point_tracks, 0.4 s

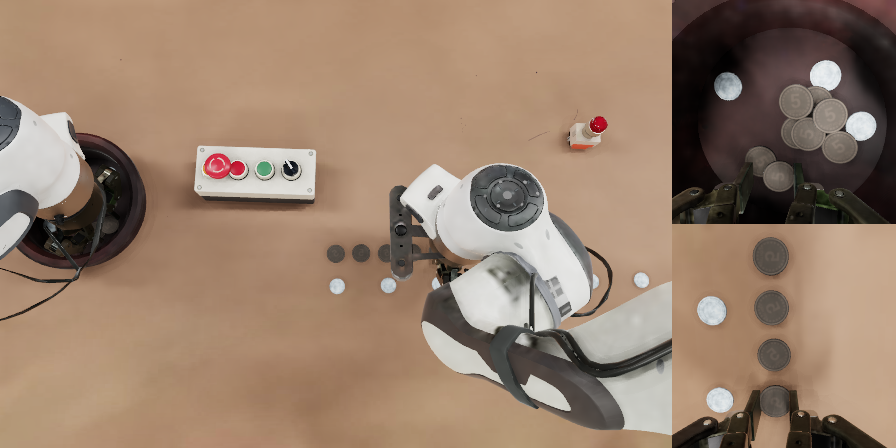R 161 42 887, -1 18 98, -2 -98 18, 28. L -353 1 865, -6 25 97, 48 -84 25, 38. Camera 892, 2 -18 -98
0: (456.5, 238.6, 0.769)
1: (440.3, 266.1, 0.882)
2: (438.7, 235.7, 0.891)
10: (72.8, 201.9, 0.750)
11: (114.4, 209.0, 0.873)
12: (92.2, 241.0, 0.858)

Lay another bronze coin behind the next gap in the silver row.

0: (456.5, 238.7, 0.769)
1: (439.8, 257.2, 0.885)
2: (439.2, 244.4, 0.889)
10: (75.3, 200.2, 0.753)
11: (116.2, 207.7, 0.876)
12: (94.1, 239.5, 0.861)
